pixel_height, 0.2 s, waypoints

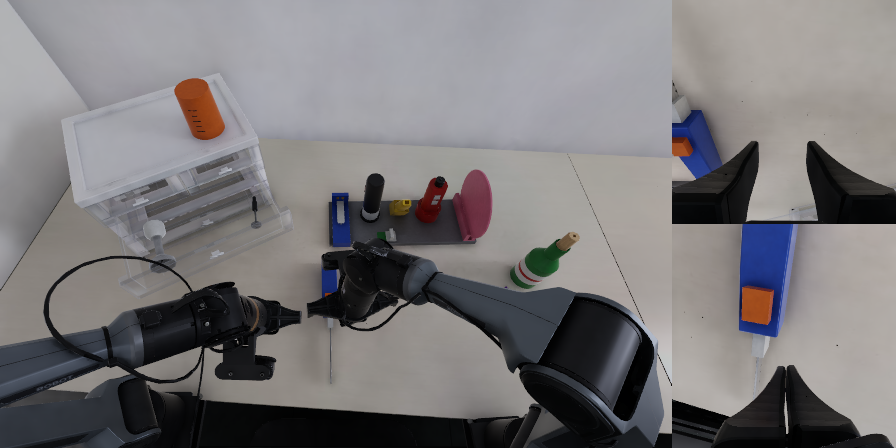R 24 641 182, -12 99 -7, 98 13 16, 0. L -137 600 170, 0 97 26, -100 0 0, 37. Camera 709, 1 85 53, 100 -1 0

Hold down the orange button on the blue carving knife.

R344309077494492522500 L264319107500500500498
